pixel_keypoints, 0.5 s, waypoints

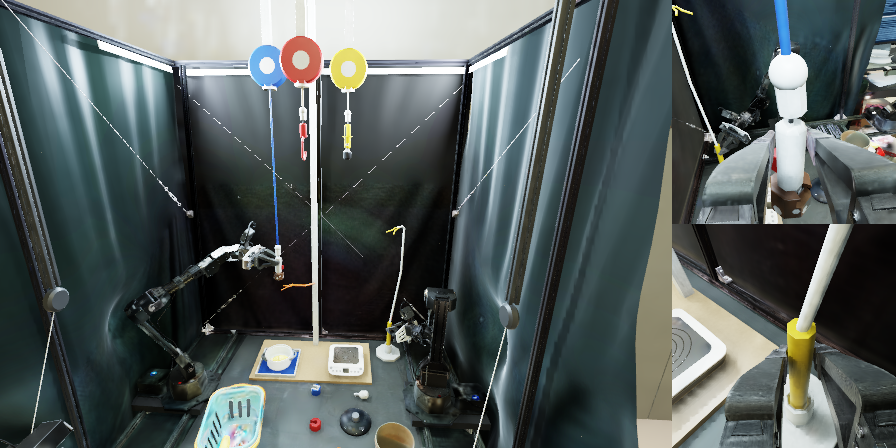R 247 486 1499, -64 5 76, 75 -16 64, 18. L -219 142 1227, 98 10 -17, -19 27 -94, 21. Camera 1026, 1 -96 -28

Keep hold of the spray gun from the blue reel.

R574669502551661506554658498 L413550500442557508444555492
